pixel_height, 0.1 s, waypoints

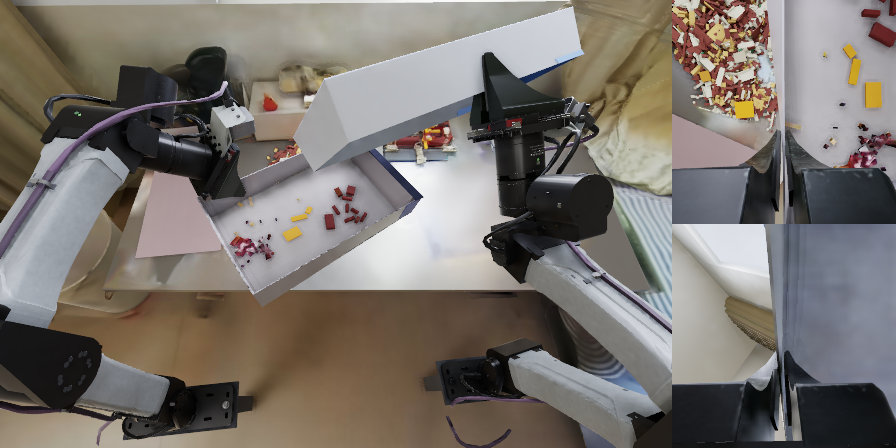R 189 248 356, -17 -62 77, -31 77 56, 4. L -184 480 337, 60 73 31, 55 -10 -83, 4. Camera 719, -1 88 48, 100 1 0

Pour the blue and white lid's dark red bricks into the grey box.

R499070474510497506496 L243188236499501497496
